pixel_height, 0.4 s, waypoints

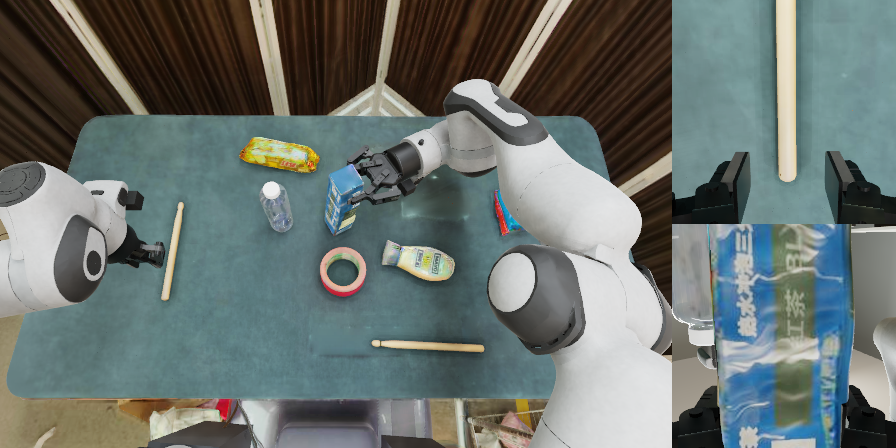R 29 677 349, -87 -7 -49, 49 -2 -87, 44. L -375 722 207, 0 100 0, 100 0 0, 38. Camera 847, 1 93 37, 100 -1 0

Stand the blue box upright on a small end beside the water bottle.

R348187171497498499460 L145261124500500500501
